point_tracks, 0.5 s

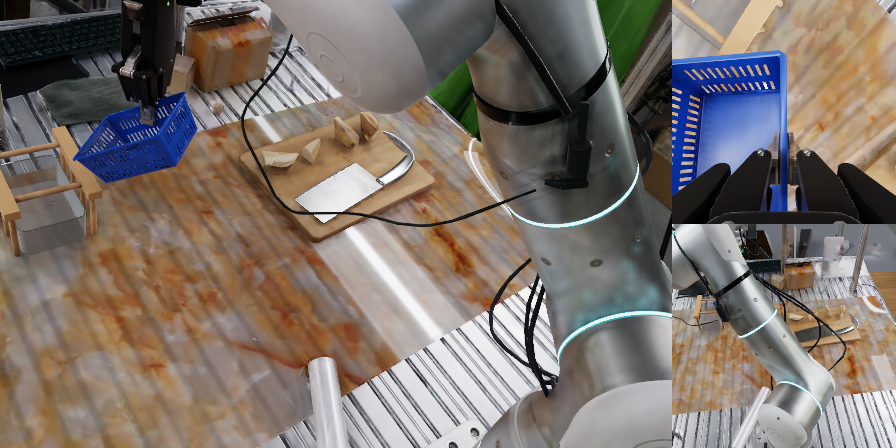R -271 -162 912, -18 76 63, 25 -58 77, 6. Camera 804, 24 -67 -70
0: (148.7, 34.5, 0.836)
1: (145.2, 116.7, 0.902)
2: (153.7, 108.9, 0.921)

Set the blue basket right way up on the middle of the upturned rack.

0: (123.7, 54.2, 0.816)
1: (91.3, 109.9, 0.892)
2: (104.0, 107.1, 0.907)
